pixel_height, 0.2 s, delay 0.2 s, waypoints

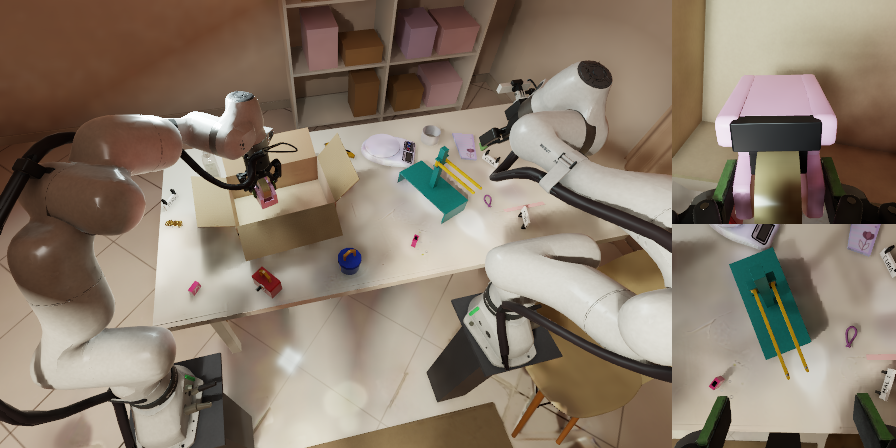R 448 692 775, -12 89 43, 97 0 25, 85. L -236 899 786, 2 100 -6, 86 1 51, 58. Camera 1084, 0 81 59, 100 0 0

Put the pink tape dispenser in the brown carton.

L274188160506505502460
